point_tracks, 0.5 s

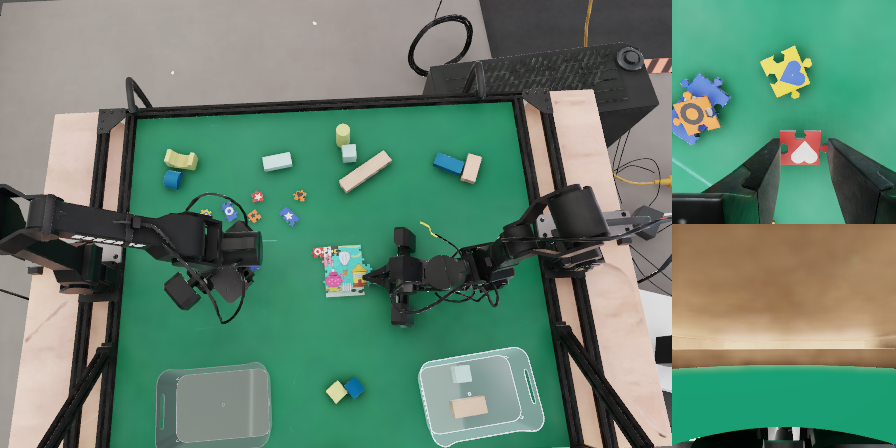R 65 108 971, -90 7 44, -7 95 -29, 0. L -224 93 961, 1 29 96, -73 66 -19, 24. Camera 971, -1 -29 -96
0: (427.8, 276.7, 0.919)
1: (369.0, 273.2, 0.974)
2: (368.5, 283.1, 0.968)
10: (206.1, 257.7, 0.846)
11: (213.5, 279.1, 0.957)
12: (231.0, 263.9, 0.965)

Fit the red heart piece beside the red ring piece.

0: (428.4, 276.8, 0.921)
1: (370.3, 273.5, 0.979)
2: (369.8, 283.4, 0.973)
10: (213.4, 256.5, 0.844)
11: (220.7, 276.5, 0.956)
12: (236.9, 263.6, 0.963)
